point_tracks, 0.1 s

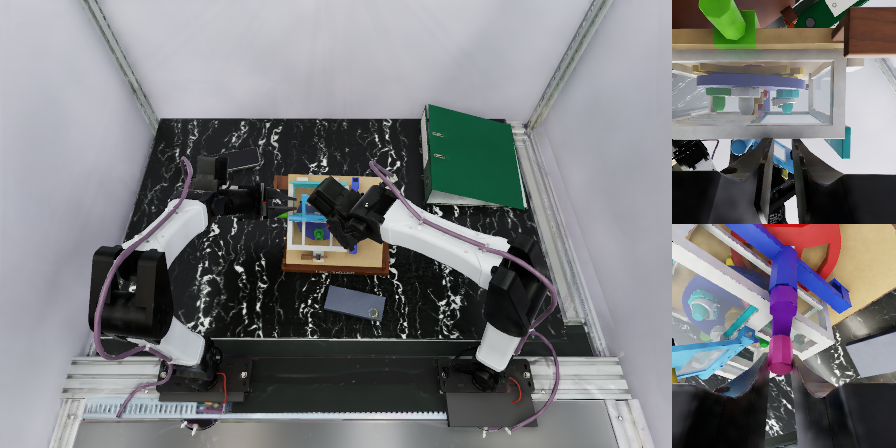R 9 13 914, 0 -6 100, 64 77 4, 17. L -107 -47 944, 73 -3 68, 3 -100 -7, 16. Camera 968, -1 -51 -86
0: (340.9, 234.4, 0.794)
1: (334.9, 223.4, 0.913)
2: (345.6, 236.4, 0.915)
10: (242.3, 203.0, 0.863)
11: (289.3, 195.5, 0.943)
12: (288.9, 211.2, 0.946)

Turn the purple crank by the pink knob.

0: (340.1, 232.9, 0.796)
1: (339.6, 223.6, 0.915)
2: (344.8, 231.9, 0.916)
10: (242.3, 203.0, 0.863)
11: (289.3, 195.5, 0.943)
12: (288.9, 211.3, 0.946)
